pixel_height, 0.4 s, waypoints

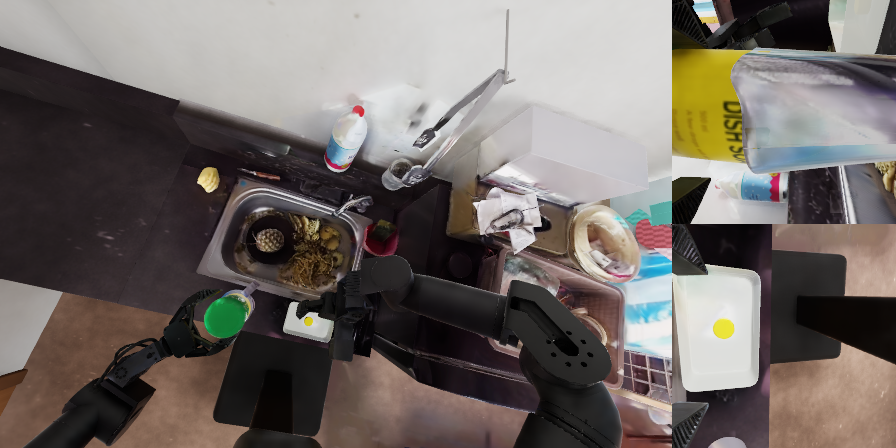R 75 778 -89, -29 91 -31, -94 -21 25, 103. L -138 709 -40, 85 1 53, -53 -1 85, 103. Camera 900, 17 95 25, 99 -17 0

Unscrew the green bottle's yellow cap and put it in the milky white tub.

R316320123500500500499 L209320236500500500500
